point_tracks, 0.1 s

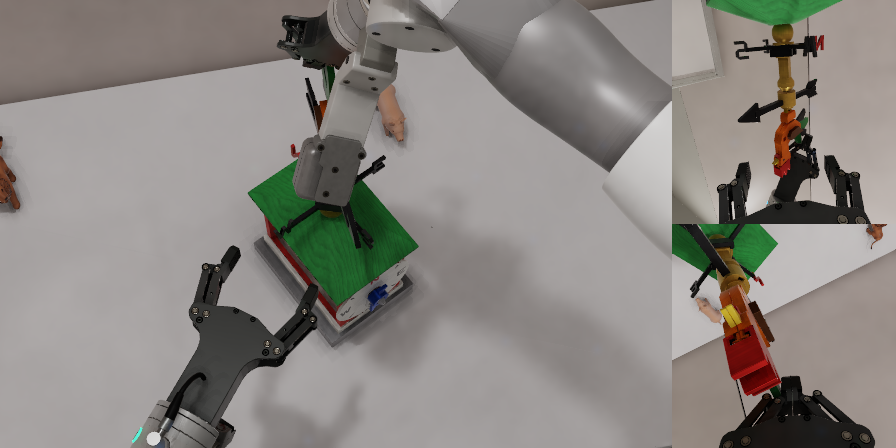R -20 -147 794, -29 2 96, -94 -17 -28, 0. L -58 48 790, 45 -80 39, -89 -41 18, 72. Camera 1065, 0 -39 -92
0: (355.1, 28.0, 0.679)
1: (324.1, 60.9, 0.797)
2: (302.7, 56.0, 0.791)
10: (201.1, 397.2, 0.743)
11: (225.1, 256.3, 0.798)
12: (316.3, 300.3, 0.782)

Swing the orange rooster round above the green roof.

0: (384.4, 26.8, 0.681)
1: (349.3, 60.0, 0.799)
2: (328.1, 55.0, 0.793)
10: (201.3, 397.3, 0.744)
11: (225.0, 256.2, 0.798)
12: (316.8, 300.5, 0.782)
